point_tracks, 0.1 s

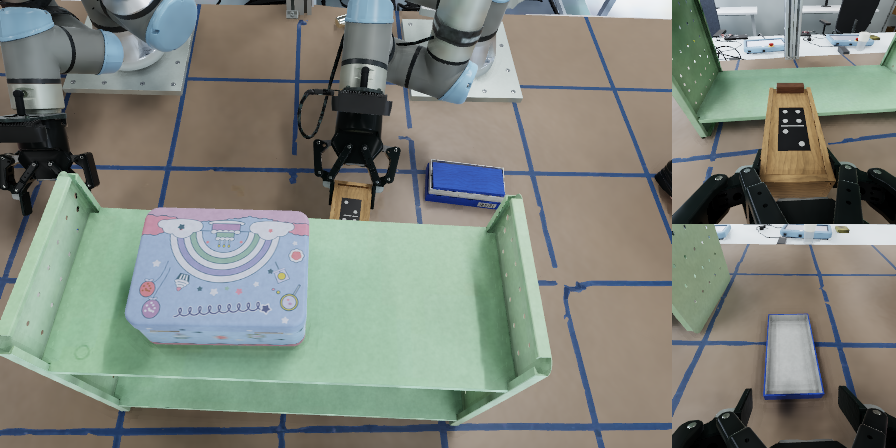R -481 -16 849, 0 96 27, -100 2 -6, 88. L 25 -34 810, -9 99 6, -100 -9 0, 63. Camera 807, 5 -49 -87
0: (44.2, 144.1, 0.818)
1: (87.6, 214.1, 0.853)
2: (22.7, 215.3, 0.846)
10: (358.4, 129.4, 0.803)
11: (325.9, 200.9, 0.810)
12: (376.8, 205.7, 0.809)

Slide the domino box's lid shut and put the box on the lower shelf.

0: (44.1, 144.0, 0.818)
1: (87.6, 213.9, 0.853)
2: (22.7, 215.1, 0.846)
10: (367.1, 170.1, 0.769)
11: (350.8, 246.8, 0.775)
12: (378.1, 247.5, 0.776)
